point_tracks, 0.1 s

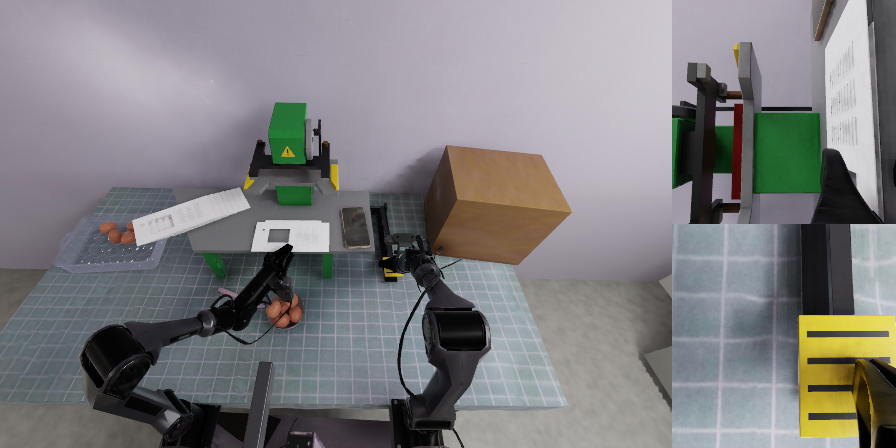R 199 135 938, -4 19 98, 100 1 4, 0. L -136 82 814, 51 -66 55, -3 63 78, 32. Camera 893, 3 -63 -78
0: (406.1, 262.7, 0.820)
1: (392.9, 264.7, 0.937)
2: (398.9, 264.7, 0.938)
10: (261.6, 285.0, 0.748)
11: (289.7, 257.3, 0.834)
12: (287.8, 247.3, 0.794)

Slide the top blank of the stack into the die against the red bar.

10: (258.4, 291.7, 0.736)
11: (287.2, 263.0, 0.822)
12: (285.3, 253.1, 0.782)
